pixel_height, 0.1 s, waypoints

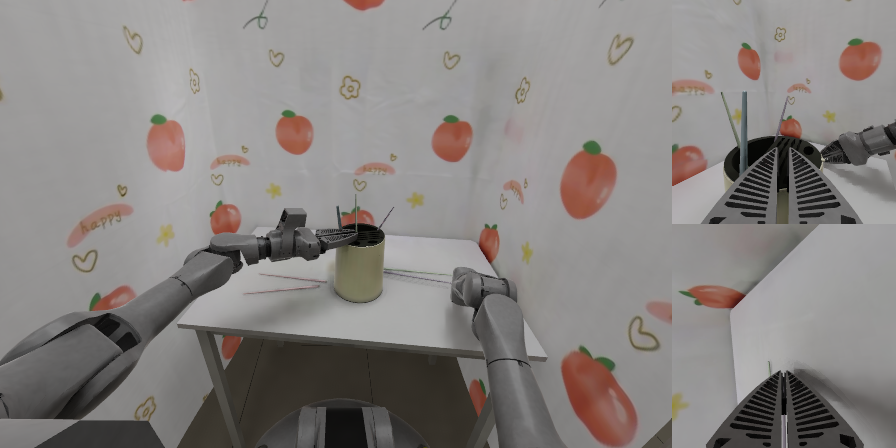R 385 567 683, 22 58 78, -16 81 -56, 2. L 46 386 678, 90 10 43, 43 1 -90, 11. Base. Camera 594, 0 46 89, 100 0 0

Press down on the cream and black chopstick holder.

R456285026501500499498 L352235210501500499499 B499500500
